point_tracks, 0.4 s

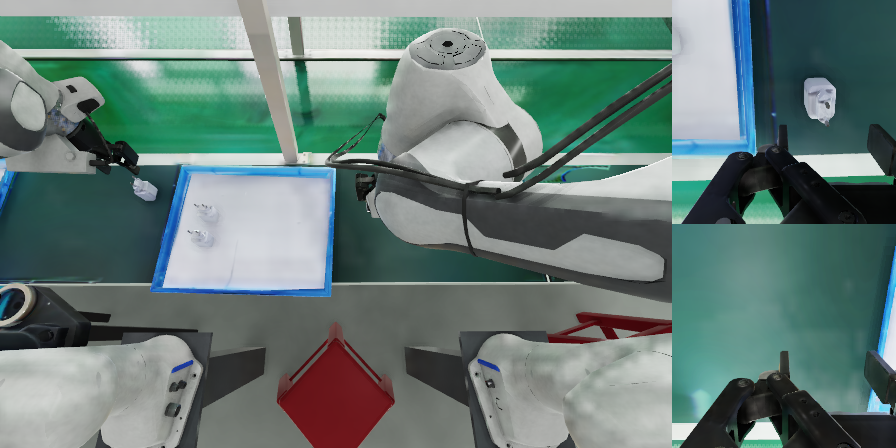R 104 -42 588, 0 37 93, -100 -2 1, 61. L -503 -127 672, -1 34 94, -100 -3 0, 64. Camera 713, 0 -36 -93
0: (398.5, 172.7, 0.477)
1: (406.1, 204.0, 0.588)
2: (366.9, 203.4, 0.588)
10: (79.0, 138.1, 0.559)
11: (103.8, 169.6, 0.672)
12: (139.6, 170.5, 0.672)

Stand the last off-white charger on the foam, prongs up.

0: (398.5, 172.7, 0.477)
1: (406.1, 204.1, 0.588)
2: (367.0, 203.4, 0.588)
10: (72.5, 137.9, 0.557)
11: (98.7, 170.5, 0.669)
12: (134.5, 171.4, 0.668)
